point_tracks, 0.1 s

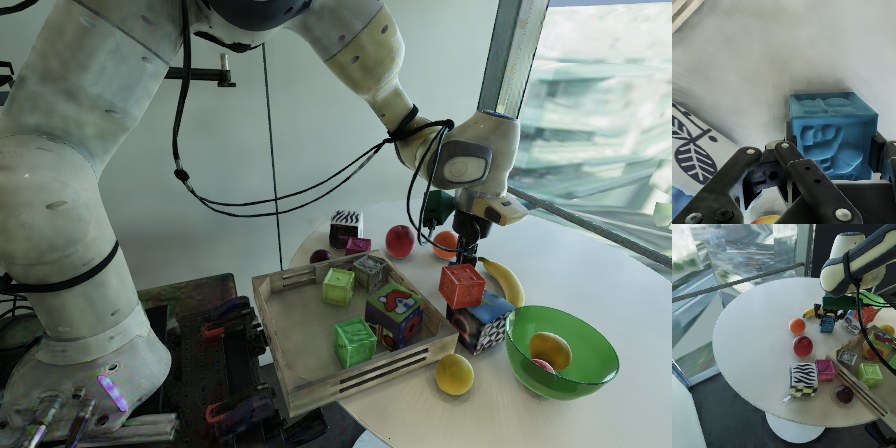R 274 114 728, -2 88 48, 28 -45 85, 49. Camera 480, 2 -88 -48
0: (471.3, 228.4, 0.670)
1: (460.2, 285.2, 0.698)
2: (459.1, 266.9, 0.757)

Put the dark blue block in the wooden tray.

0: (471.6, 215.1, 0.654)
1: (460.2, 268.5, 0.698)
2: (459.3, 261.1, 0.723)
